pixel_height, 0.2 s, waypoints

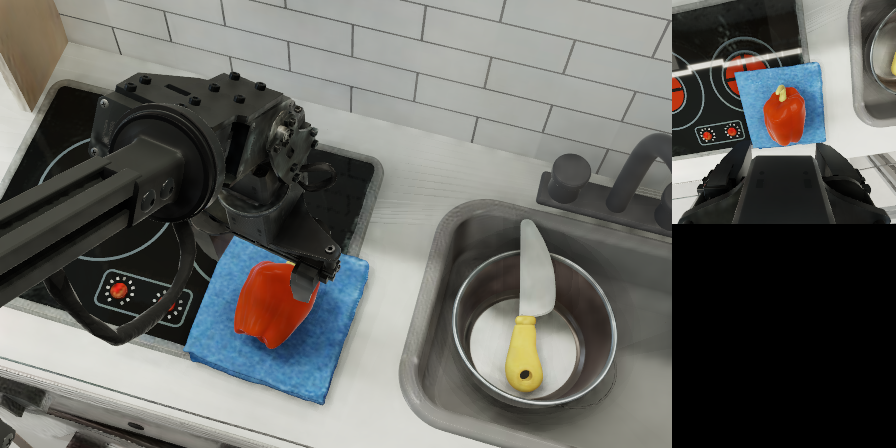R -44 540 251, 0 100 2, 89 1 -45, 55. Camera 648, 0 89 45, 100 0 0

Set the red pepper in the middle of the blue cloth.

R265258105499499501501
